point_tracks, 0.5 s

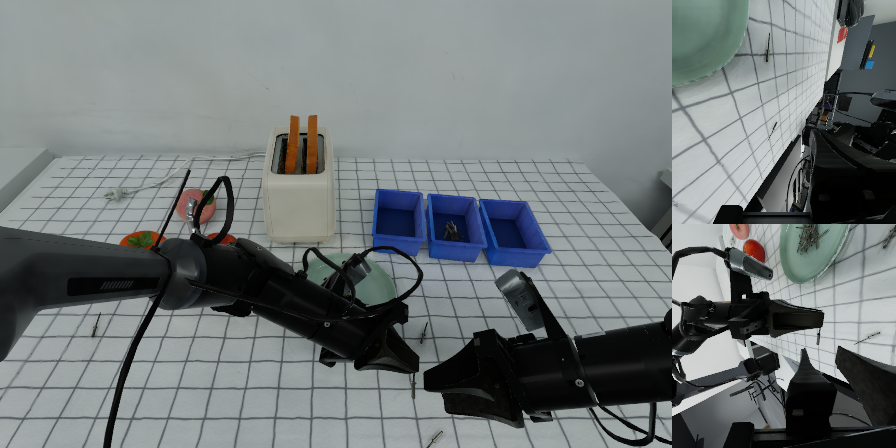R 115 173 376, -79 36 50, 59 66 46, 37. L 85 162 426, 82 51 26, 54 -57 -62, 1. Camera 513, 2 -74 -67
0: (573.7, 370.2, 0.317)
1: (433.2, 375.6, 0.363)
2: (457.9, 400.5, 0.389)
10: (323.5, 316.0, 0.395)
11: (413.2, 357.6, 0.420)
12: (401.7, 363.4, 0.433)

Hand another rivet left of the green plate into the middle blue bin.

0: (550.9, 375.4, 0.327)
1: (419.7, 382.7, 0.376)
2: (440.2, 402.2, 0.397)
10: (323.8, 316.1, 0.395)
11: (413.4, 357.8, 0.420)
12: (402.2, 363.4, 0.432)
